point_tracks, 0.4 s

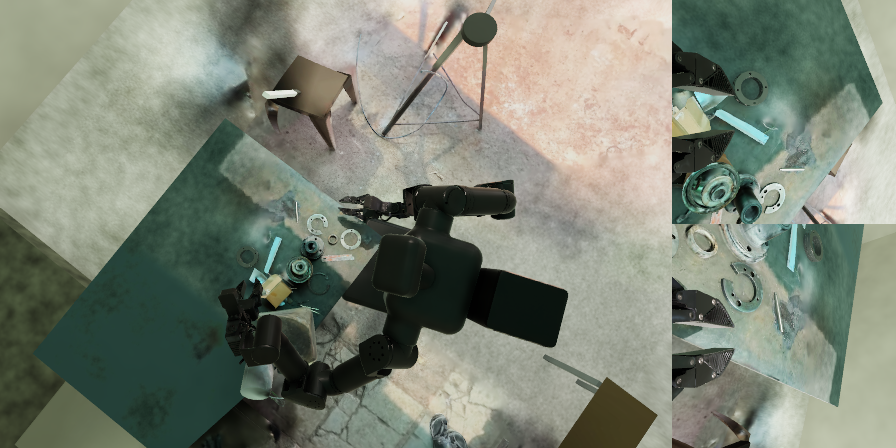R 26 -76 1379, -83 -11 55, 19 -98 9, 23. L -301 210 1203, -6 -50 86, 98 -20 -5, 40. Camera 1443, 0 -8 -100
0: (368.6, 207.7, 1.313)
1: (341.5, 210.4, 1.377)
2: (343.5, 200.0, 1.381)
10: (244.9, 307.8, 1.099)
11: (258.8, 281.8, 1.202)
12: (242.4, 285.2, 1.204)

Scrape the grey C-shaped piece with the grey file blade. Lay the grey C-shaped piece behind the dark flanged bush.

0: (380.1, 220.7, 1.306)
1: (356.9, 224.4, 1.394)
2: (358.6, 214.2, 1.397)
10: (250.4, 270.1, 1.130)
11: (271.6, 254.3, 1.234)
12: (255.9, 251.6, 1.242)
